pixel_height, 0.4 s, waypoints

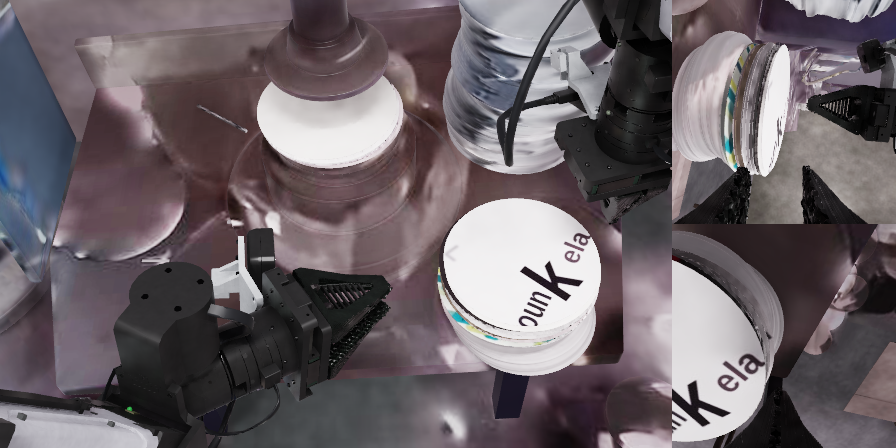R 193 577 433, 0 100 -1, 97 1 23, 0. L -14 591 360, 84 19 51, 15 -98 13, 28. Camera 705, -6 80 60, 100 8 0

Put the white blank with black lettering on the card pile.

R611208128 L387308113504505498501
